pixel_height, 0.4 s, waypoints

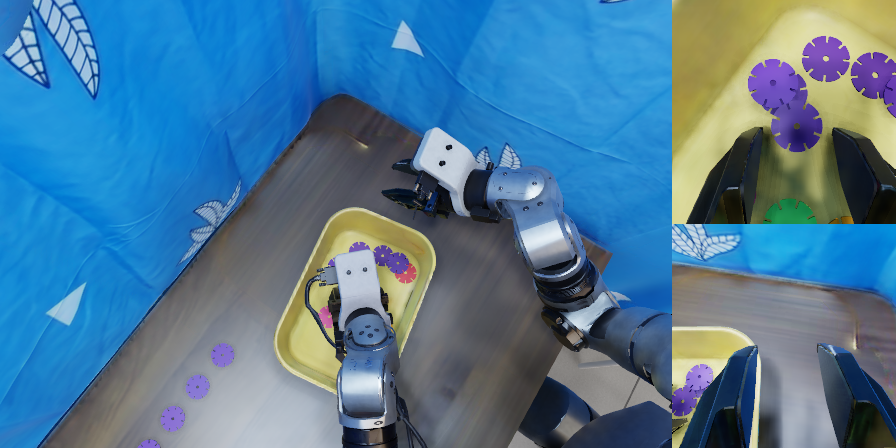R 76 610 255, -77 54 34, 41 1 91, 32. L 26 735 140, -8 80 59, 99 -1 15, 41. Camera 755, 0 95 31, 100 0 0

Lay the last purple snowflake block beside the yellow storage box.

R396181145500500500499 L353289009501500501494
